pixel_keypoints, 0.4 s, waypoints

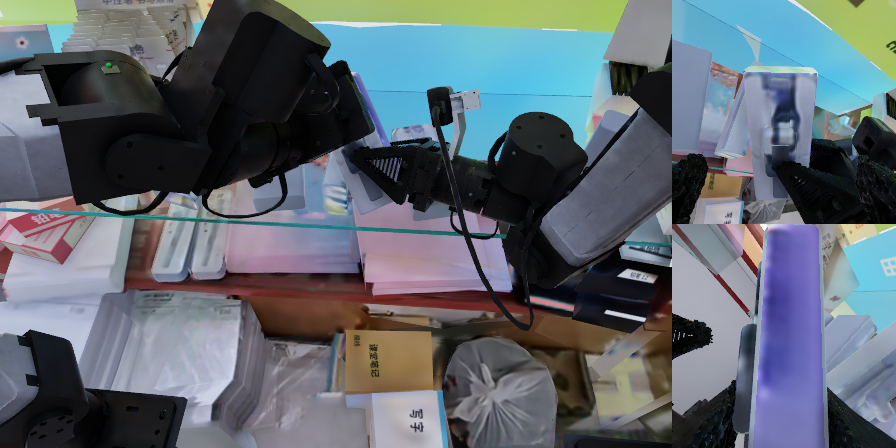R 39 -81 562, -91 -31 29, 37 -27 89, 45. L -16 -104 490, 37 -27 89, 83 -33 -45, 94. Camera 539, -5 -57 -82

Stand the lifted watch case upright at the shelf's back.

R630436496525397510537388481
